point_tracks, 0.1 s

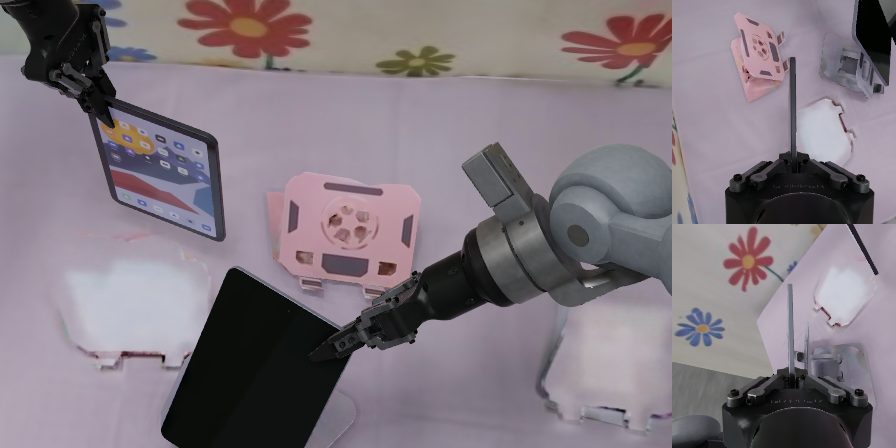R -15 116 863, -79 44 43, 36 -24 90, 6. L -218 -102 925, 22 57 79, -37 80 -47, 6. Camera 1017, 0 -43 -90
0: (429.5, 297.9, 0.811)
1: (314.1, 357.4, 0.851)
2: (324.8, 346.9, 0.874)
10: (55.4, 27.7, 0.830)
11: (104.8, 128.6, 0.919)
12: (117.8, 108.6, 0.931)

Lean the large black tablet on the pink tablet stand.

0: (469.7, 230.6, 0.792)
1: (351.2, 300.0, 0.828)
2: (357.2, 292.8, 0.846)
10: (63.5, 42.9, 0.794)
11: (108.3, 144.7, 0.885)
12: (118.5, 128.8, 0.895)
